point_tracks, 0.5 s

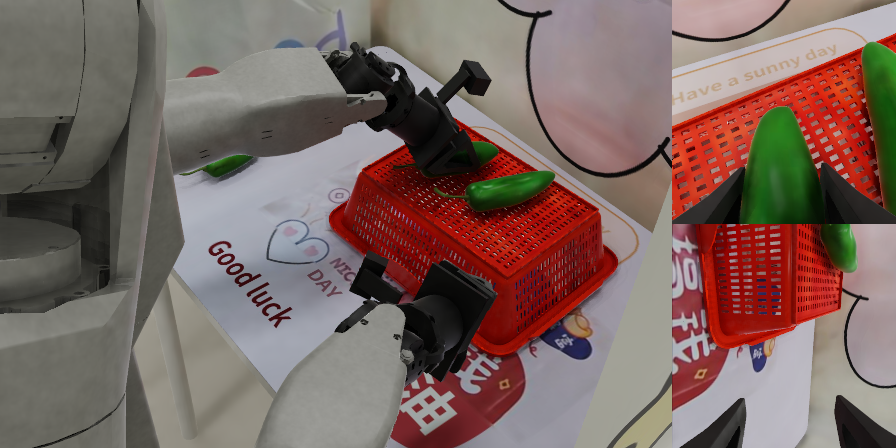R 148 89 932, 52 -11 84, 39 -85 -35, 53. L 174 -94 1164, 70 36 62, 28 66 -69, 45. Base. Head 0 62. Camera 870, 0 -72 -70
0: (423.5, 329.6, 0.831)
1: (457.2, 333.3, 0.945)
2: (487.2, 278.3, 0.920)
10: (407.3, 115.9, 1.089)
11: (473.9, 169.5, 1.141)
12: (455.6, 140.3, 1.186)
base: (0.000, 0.000, 0.000)
head: (0.000, 1.074)

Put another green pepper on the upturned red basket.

0: (423.5, 329.4, 0.831)
1: (457.2, 333.5, 0.945)
2: (487.6, 277.6, 0.919)
10: (408.7, 110.8, 1.083)
11: (477.3, 167.0, 1.131)
12: (455.9, 133.2, 1.183)
head: (0.000, 1.072)
